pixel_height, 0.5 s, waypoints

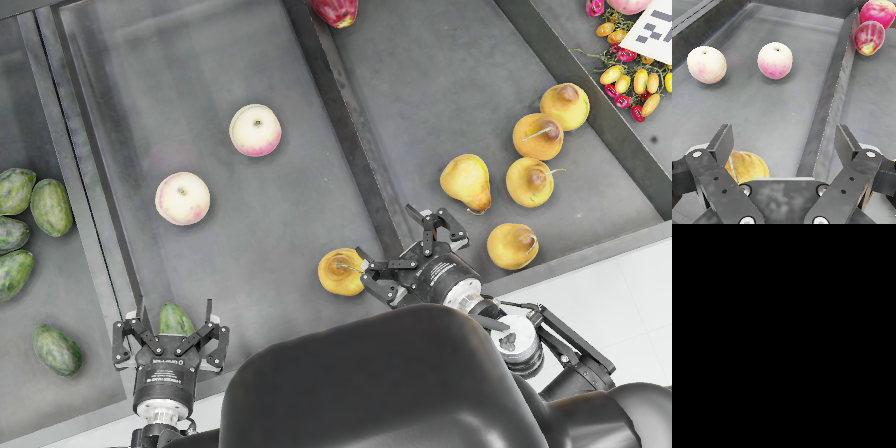R 65 1129 242, -57 50 65, 76 1 65, 87. L -219 1135 145, -2 43 90, -99 -12 4, 87. Camera 1309, 0 98 22, 100 0 0

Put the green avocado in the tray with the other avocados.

R378274098476497477500 L189336102474489503500
